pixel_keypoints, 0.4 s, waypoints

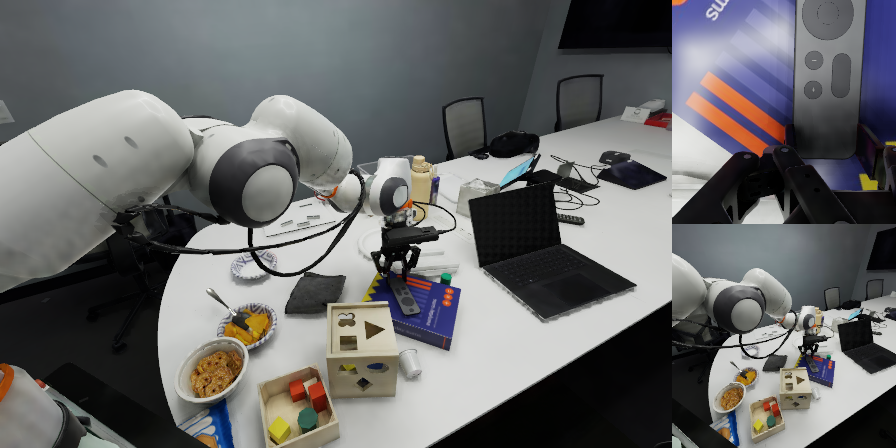R 172 159 853, 8 95 30, -98 13 -13, 46. Camera 646, -5 -86 -51

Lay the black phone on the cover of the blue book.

R559524500574579501546586499
